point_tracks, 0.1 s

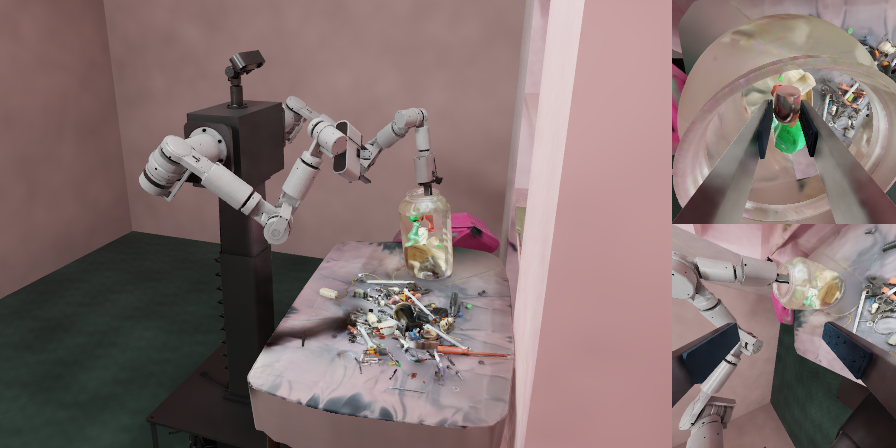R 99 -181 1873, 48 25 84, -5 97 -26, 85. L 336 -67 2122, 12 98 17, -36 20 -91, 25. Camera 919, 0 -94 -34
0: (349.8, 153.6, 1.772)
1: (367.7, 151.3, 1.887)
2: (366.5, 182.6, 1.860)
10: (426.3, 172.1, 2.102)
11: (428.1, 206.4, 2.102)
12: (430.9, 204.3, 2.143)

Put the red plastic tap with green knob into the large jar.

0: (349.9, 153.6, 1.772)
1: (367.8, 151.2, 1.887)
2: (366.5, 182.7, 1.860)
10: (426.2, 173.0, 2.102)
11: (428.4, 207.2, 2.104)
12: (430.9, 205.2, 2.141)
